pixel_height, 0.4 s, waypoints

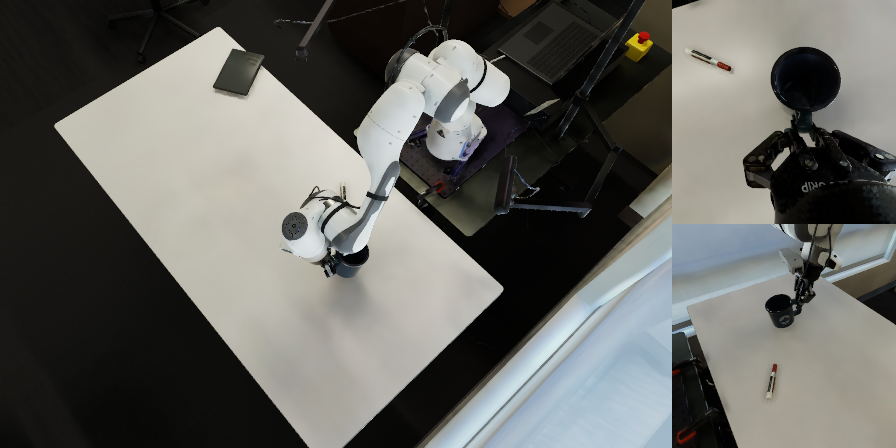R -20 1474 608, 23 97 12, 43 1 -90, 26. Camera 1587, 0 89 45, 100 0 0

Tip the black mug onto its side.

R320256137491525523474
